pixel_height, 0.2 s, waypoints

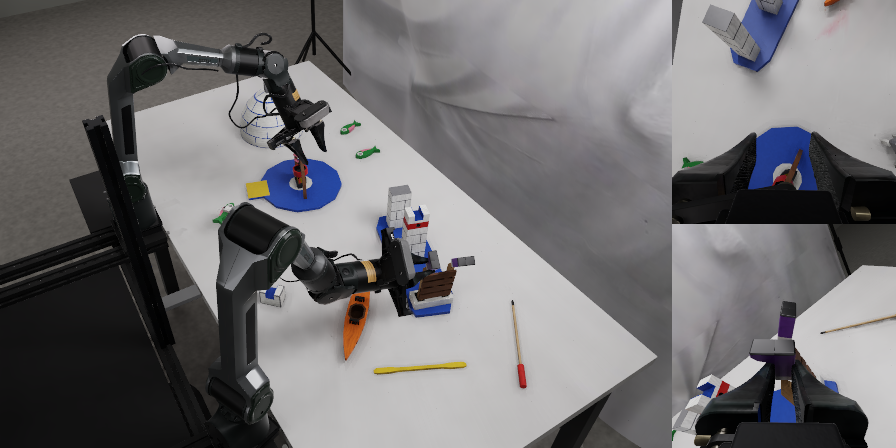R 169 855 785, 87 28 41, 19 58 -79, 16. L -58 838 1122, 39 90 -20, -76 19 -62, 49. Camera 1009, 0 69 73, 100 0 0

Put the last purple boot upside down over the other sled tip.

R427268152501501501515 L306137186499487501501
